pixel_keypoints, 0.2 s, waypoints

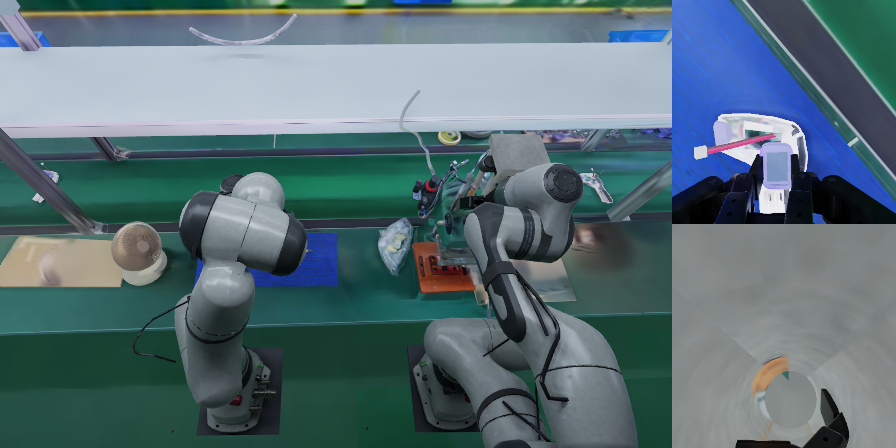R 379 -47 994, -1 5 100, 100 0 1, 88. L -280 71 1326, -1 51 86, 62 -67 41, 27. Camera 1215, 2 -51 -86

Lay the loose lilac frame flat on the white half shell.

L414504502423526499417534505
